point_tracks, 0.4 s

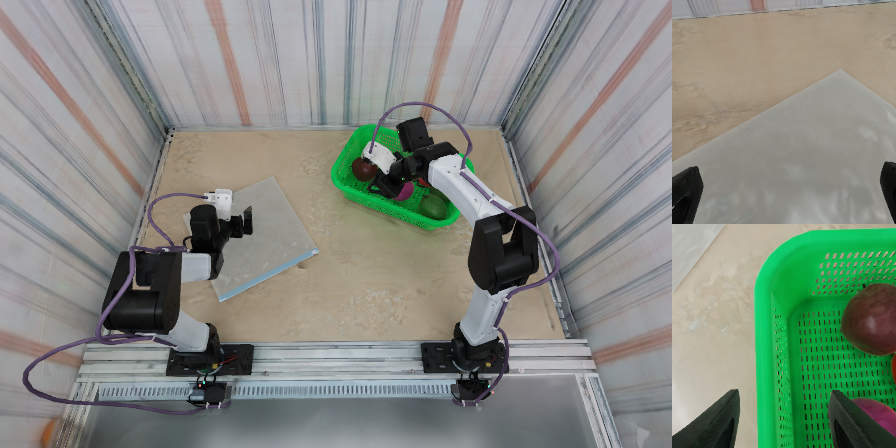R 103 -109 982, -50 13 86, 49 -78 40, 47. L -286 -42 1035, 7 -55 83, 100 7 -3, 96. Camera 956, 0 -49 -87
0: (405.5, 170.8, 0.879)
1: (369.6, 191.8, 0.969)
2: (381.0, 173.0, 0.996)
10: (217.7, 233.7, 0.935)
11: (252.9, 210.4, 1.033)
12: (211.3, 207.4, 1.037)

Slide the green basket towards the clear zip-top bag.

0: (403.3, 171.6, 0.881)
1: (367.4, 194.6, 0.967)
2: (377.7, 176.1, 0.996)
